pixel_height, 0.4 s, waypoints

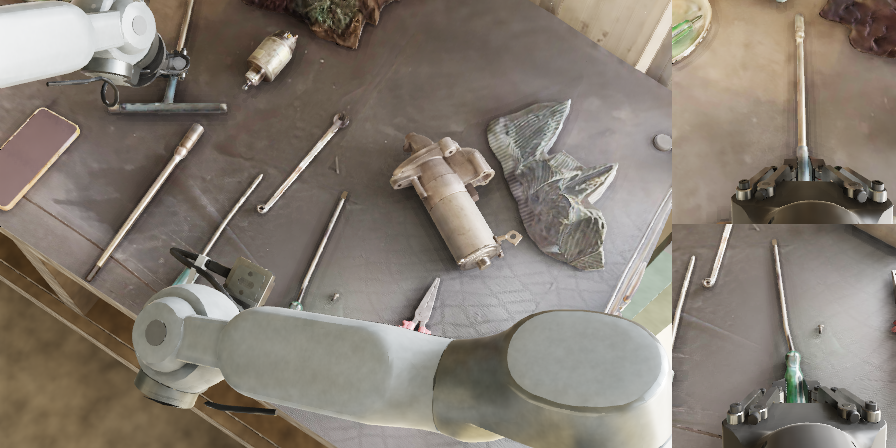R -66 939 348, 20 90 38, 89 -1 -46, 20. L -248 942 756, 4 87 50, 100 0 -7, 14. Camera 956, 0 88 47, 100 0 0

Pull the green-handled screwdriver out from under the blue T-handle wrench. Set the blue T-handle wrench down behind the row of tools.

R284327015500500500513 L175074012500499500514
